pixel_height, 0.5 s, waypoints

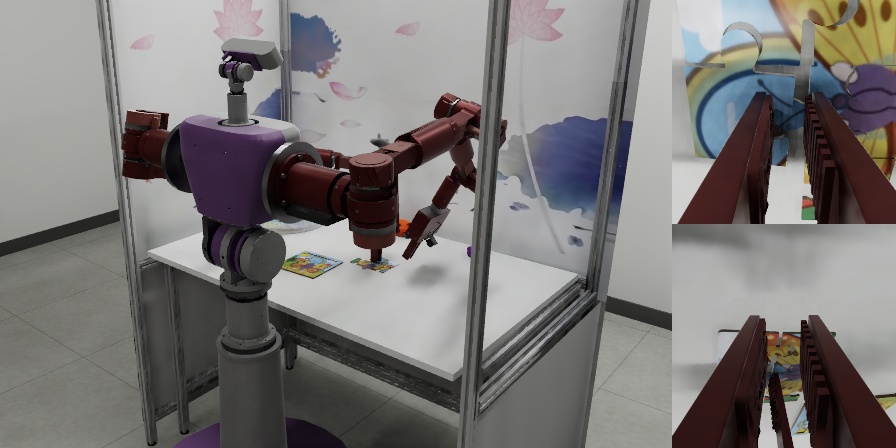R 213 789 1907, -44 89 10, -48 -14 -87, 12. L 122 828 1971, -1 100 0, -64 0 -77, 12. Camera 845, 0 34 94, 100 0 0

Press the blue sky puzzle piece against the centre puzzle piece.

R410254056500500500499 L376258016500498499499
